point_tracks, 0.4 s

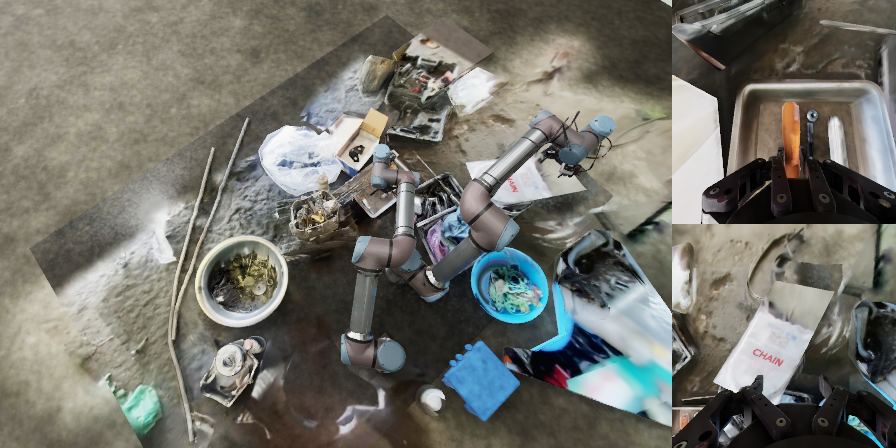R 922 -236 1450, 0 34 94, 62 74 -27, 87. L 258 -264 1833, 16 22 96, 63 73 -27, 27. Camera 1683, 0 -34 -94
0: (568.6, 154.3, 1.337)
1: (540.7, 160.7, 1.464)
2: (560.4, 177.9, 1.436)
10: (383.0, 167.1, 1.718)
11: (386.4, 178.4, 1.827)
12: (380.6, 172.4, 1.840)

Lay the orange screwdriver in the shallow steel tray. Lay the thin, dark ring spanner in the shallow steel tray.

0: (568.4, 154.4, 1.338)
1: (540.6, 160.7, 1.465)
2: (560.3, 178.1, 1.437)
10: (381.9, 167.6, 1.731)
11: (386.1, 179.5, 1.839)
12: (378.9, 172.0, 1.855)
